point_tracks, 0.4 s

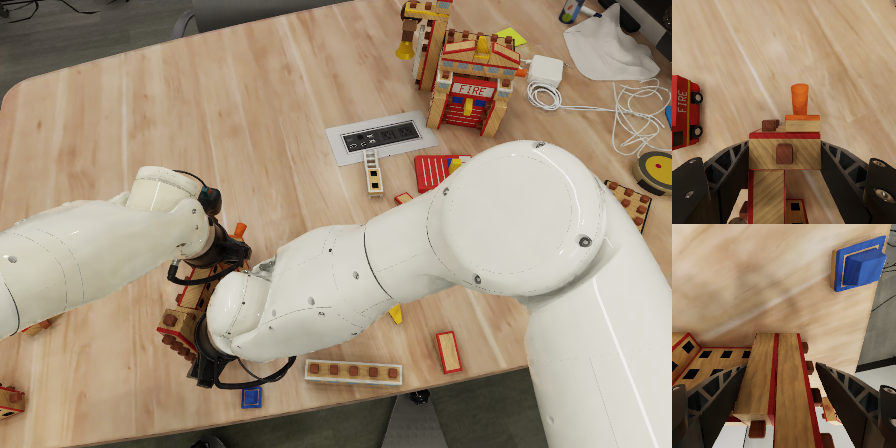R -215 190 680, -49 35 80, -21 84 -50, 75. L -204 60 746, 6 28 96, 97 19 -12, 63. Camera 744, 0 -51 -86
0: (224.0, 329.4, 0.585)
1: (214.3, 313.0, 0.704)
2: (193.0, 370.1, 0.657)
10: (196.0, 241.7, 0.631)
11: (243.9, 262.2, 0.741)
12: (200.0, 252.7, 0.751)

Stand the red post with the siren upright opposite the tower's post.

0: (222.7, 329.4, 0.583)
1: (214.1, 309.7, 0.706)
2: (190.2, 374.3, 0.652)
10: (195.5, 241.3, 0.631)
11: (248.3, 262.9, 0.741)
12: (194.9, 251.3, 0.753)
